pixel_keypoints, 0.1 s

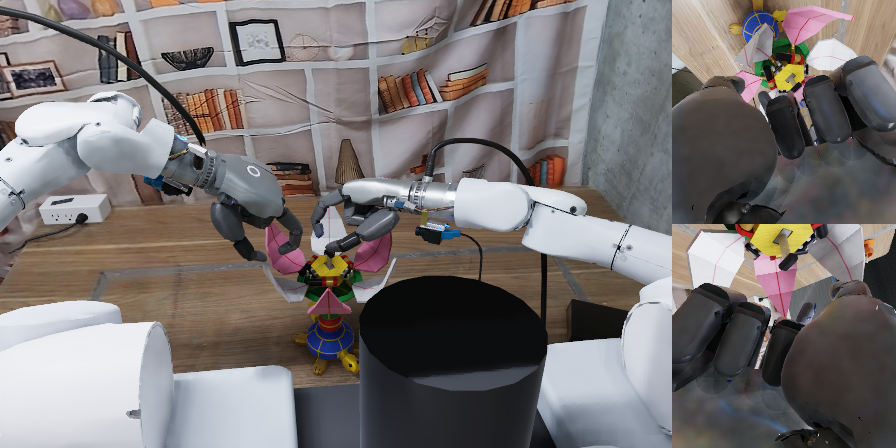R -19 27 871, -65 73 20, 50 61 -61, 22, tips -31 -156 226, -28 -184 226, -7 -148 128, 12 -151 122, 32 -151 116. L -96 45 830, 7 79 61, 84 -38 39, 21, tips -40 152 229, -40 181 229, -12 147 136, 10 150 133, 29 151 125. Camera 813, 0 -81 -59

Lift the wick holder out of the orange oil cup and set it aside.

R538441500481511501496539498t500500500i500500500 L424439496449529499422547496t500501500r500500500
